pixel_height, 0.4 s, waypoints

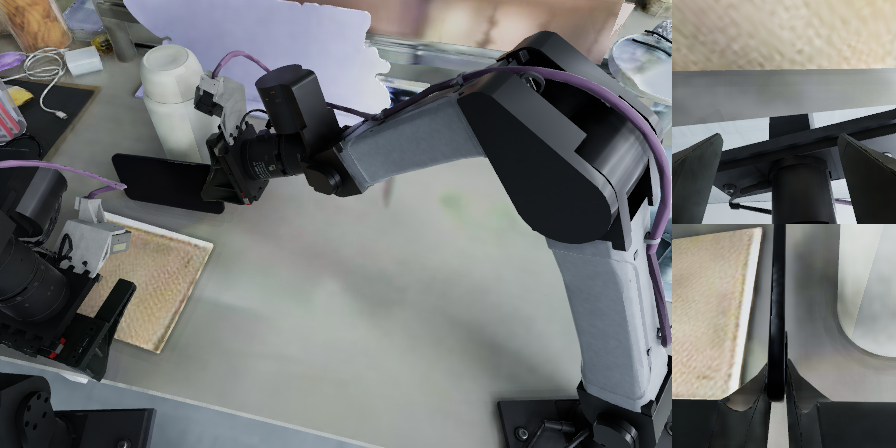R -173 496 401, -92 37 13, 23 23 95, 9. L -304 519 169, 6 100 3, 95 -4 -31, 87. Camera 556, 1 82 57, 100 -2 0

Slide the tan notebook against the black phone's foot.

R204175080502501505491 L063355036501499504500
